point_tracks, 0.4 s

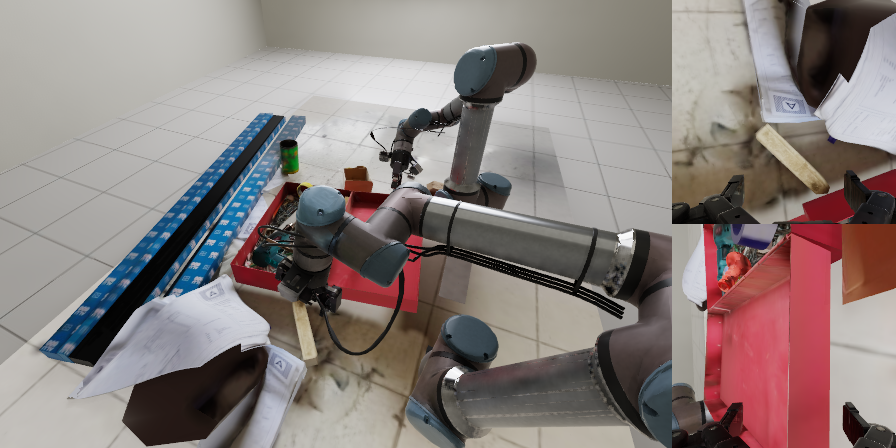R 232 -123 1292, -22 95 -24, 21 29 93, 87. L -69 178 739, -15 68 72, -86 -44 24, 87. Camera 872, 0 -75 -66
0: (399.4, 166.0, 1.321)
1: (393.7, 187.9, 1.242)
2: (394.8, 198.1, 1.342)
10: (310.5, 271.9, 0.653)
11: (286.0, 290.5, 0.752)
12: (325.8, 314.2, 0.726)

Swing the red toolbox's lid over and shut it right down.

0: (397.8, 174.7, 1.317)
1: (392.0, 197.2, 1.237)
2: (393.2, 206.8, 1.338)
10: (310.4, 271.8, 0.653)
11: (285.9, 290.5, 0.752)
12: (325.7, 314.2, 0.726)
